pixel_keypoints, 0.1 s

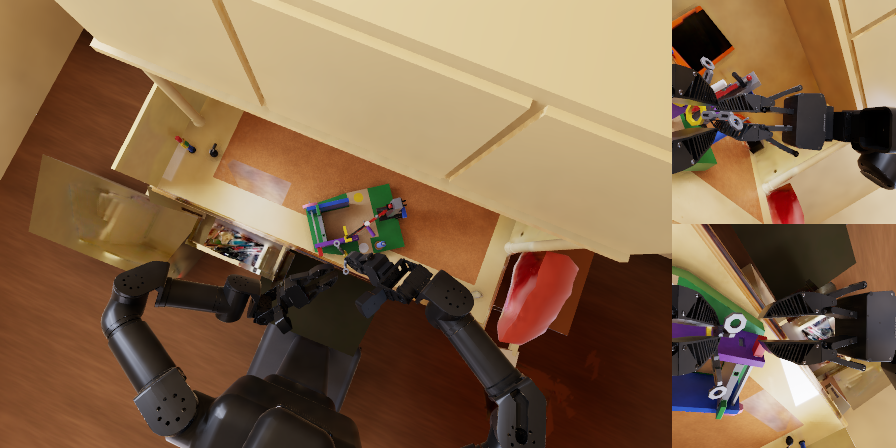R 44 104 972, -60 -17 78, -41 -78 -48, 9. L -12 140 965, 87 -48 -4, 45 78 44, 21. Camera 1126, 0 -12 -99

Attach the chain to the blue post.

R543570500516556498514549502 L460602501499582503491564499
